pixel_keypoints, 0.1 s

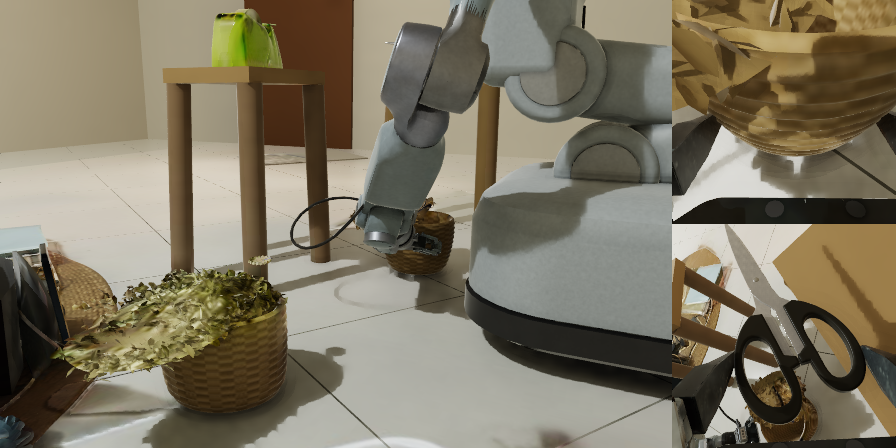R 314 -451 1433, -75 59 29, 55 32 77, 91. L 172 65 1259, 30 28 91, 94 6 -33, 101. Camera 401, 0 -97 -23

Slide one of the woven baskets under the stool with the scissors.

R662189522620231546631246523 L570515536607538532553532533
